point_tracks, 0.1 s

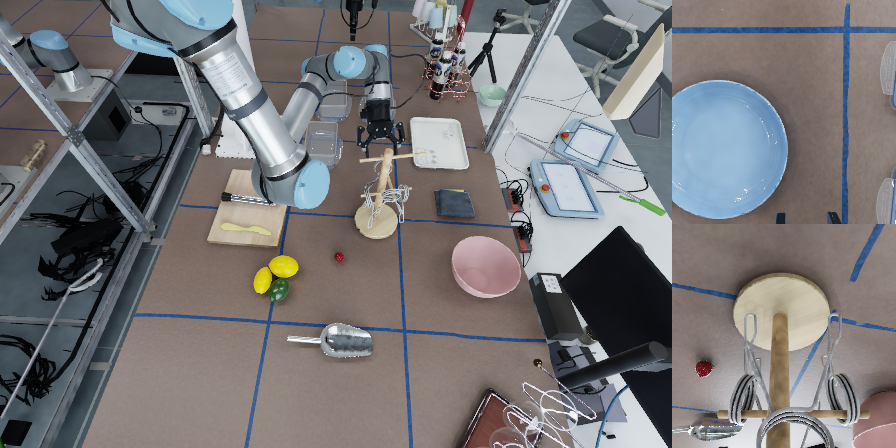R 144 -204 1079, 10 98 18, 99 -11 7, 88. L 77 -859 1573, -1 57 82, -6 82 -57, 31. Camera 1002, 1 -57 -82
0: (379.1, 119.4, 1.058)
1: (365.1, 160.7, 1.075)
2: (398.8, 157.3, 1.083)
10: (354.4, 7.4, 1.474)
11: (352.8, 38.8, 1.558)
12: (353.1, 33.2, 1.587)

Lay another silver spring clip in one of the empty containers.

0: (380.4, 129.0, 1.061)
1: (372.7, 169.4, 1.080)
2: (393.8, 167.2, 1.084)
10: (354.3, 7.4, 1.474)
11: (352.7, 38.8, 1.558)
12: (353.1, 33.2, 1.587)
